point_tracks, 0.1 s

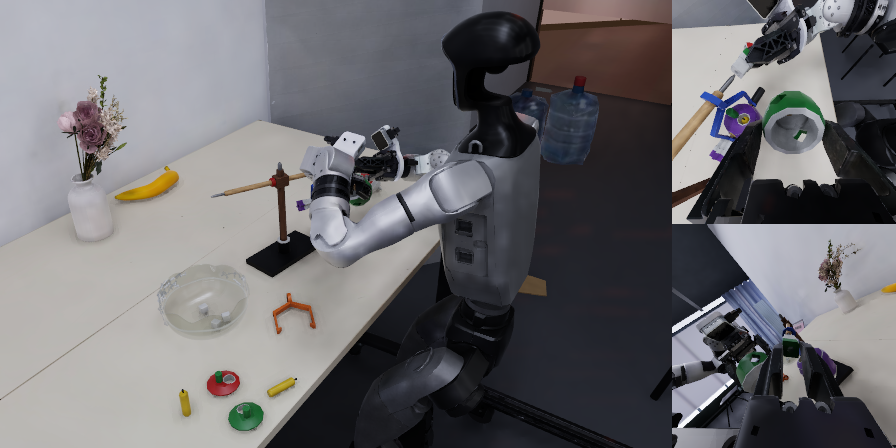R 38 -128 1254, -88 0 -47, -46 21 86, 17. L 38 -72 1169, 37 20 91, 85 32 -42, 60. Camera 718, 0 -85 -52
0: (400.4, 167.0, 1.310)
1: (358.0, 161.5, 1.238)
2: (349.5, 166.7, 1.270)
10: (332.3, 171.1, 1.060)
11: (372.5, 194.0, 1.152)
12: (337.9, 182.2, 1.186)

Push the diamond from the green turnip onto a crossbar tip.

0: (399.5, 166.8, 1.308)
1: (355.4, 162.4, 1.242)
2: (350.1, 165.6, 1.262)
10: (332.4, 171.1, 1.060)
11: (369.2, 192.9, 1.155)
12: (341.2, 183.3, 1.182)
